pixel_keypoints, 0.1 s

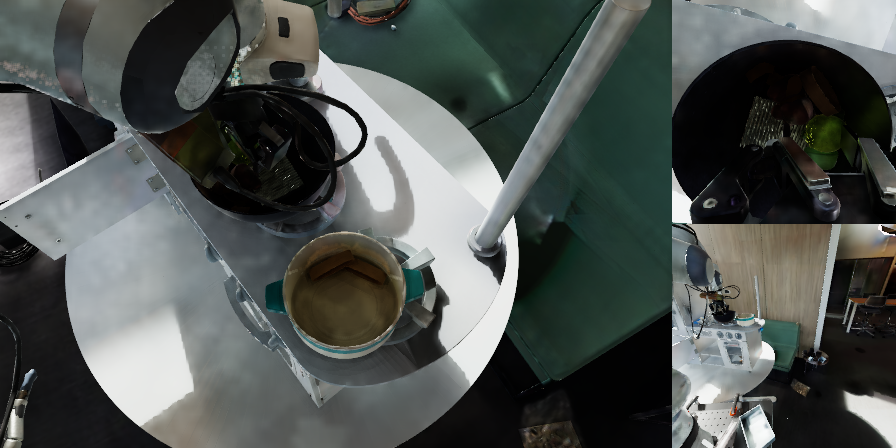R -110 -89 612, -4 37 93, -76 -61 21, 51. Camera 805, -1 -45 -89

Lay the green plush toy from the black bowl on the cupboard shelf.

R398303526431414526389362521
